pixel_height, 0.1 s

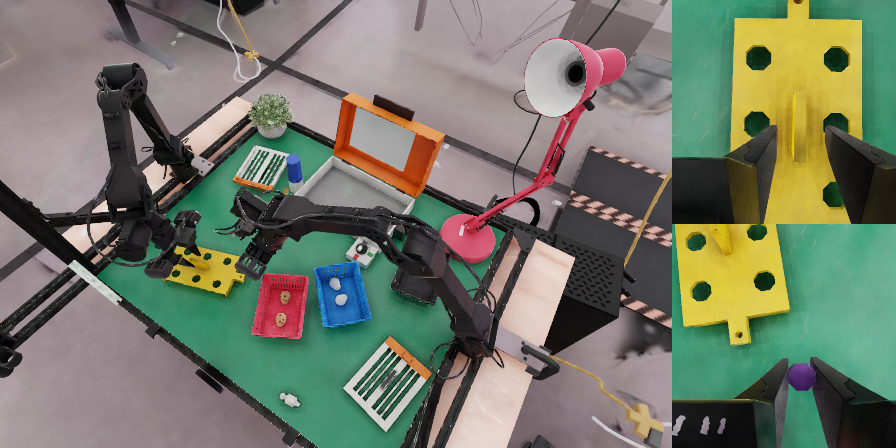R -188 824 469, -43 89 18, 40 1 92, 13. L -354 846 460, 40 91 -10, -25 0 -97, 30. Camera 914, 0 83 55, 100 0 0

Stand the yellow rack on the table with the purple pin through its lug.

R251259082501492500487 L188255084500500500501
